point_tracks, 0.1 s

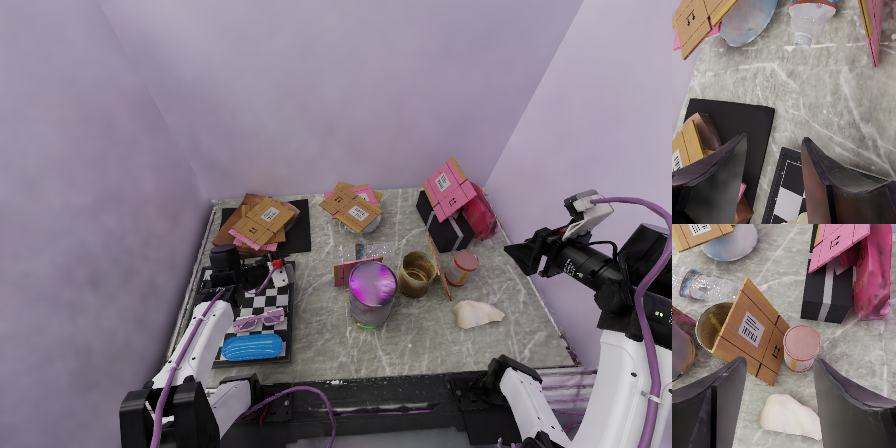R 385 42 565, -29 -47 83, 95 -27 18, 48. L -134 111 765, 77 -23 60, 31 95 -4, 39. Camera 826, -3 -63 -78
0: (580.9, 281.7, 0.466)
1: (507.3, 248.9, 0.559)
2: (534.1, 239.6, 0.571)
10: (247.4, 278.5, 0.694)
11: (291.7, 273.7, 0.764)
12: (285.3, 253.5, 0.766)

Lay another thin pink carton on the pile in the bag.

0: (580.9, 281.7, 0.466)
1: (507.2, 248.9, 0.560)
2: (534.0, 239.6, 0.572)
10: (263.7, 283.3, 0.723)
11: (308.4, 283.7, 0.769)
12: (302.9, 263.6, 0.787)
